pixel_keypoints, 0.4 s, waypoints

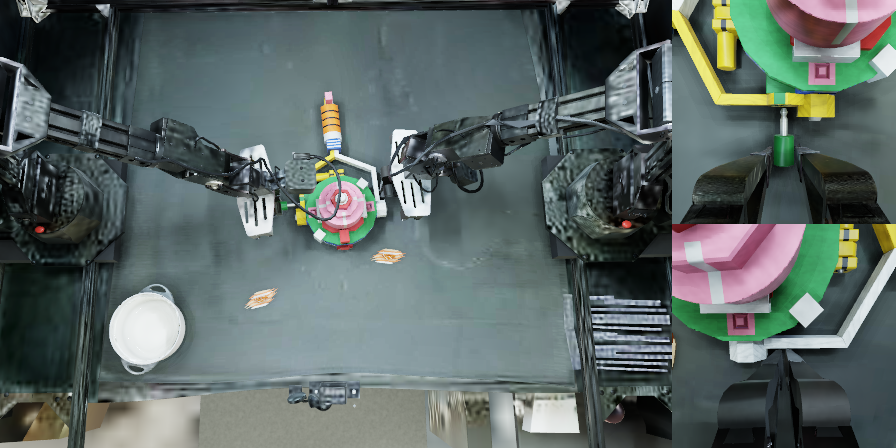R 89 -57 1009, -25 26 93, -10 -96 25, 0. L -106 -33 1005, 33 21 92, 12 96 -26, 15. Camera 990, 0 -24 -97

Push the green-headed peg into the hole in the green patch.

R572418501548461501546445501 L413438495446473497444457493
